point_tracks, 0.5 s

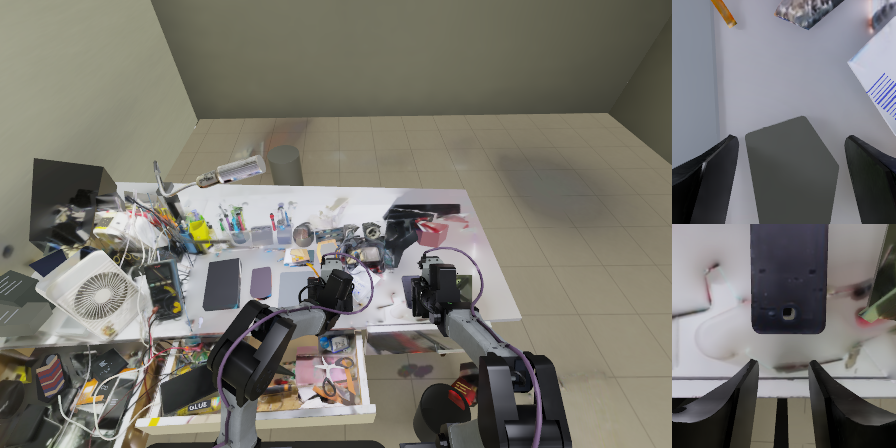R 246 231 904, -2 1 100, 100 -4 2, 35. L -16 229 975, 0 -13 99, 100 -2 -1, 75. Camera 886, -1 -69 -73
0: (435.9, 316.3, 0.784)
1: (412.4, 304.8, 0.904)
2: (431.4, 304.0, 0.905)
10: (330.1, 314.2, 0.856)
11: (346.3, 298.0, 0.974)
12: (315.5, 298.6, 0.975)

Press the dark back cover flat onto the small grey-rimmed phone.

0: (435.9, 316.3, 0.784)
1: (412.6, 304.8, 0.904)
2: (431.2, 304.0, 0.905)
10: (328.1, 311.3, 0.789)
11: (348.4, 292.3, 0.905)
12: (311.9, 293.7, 0.909)
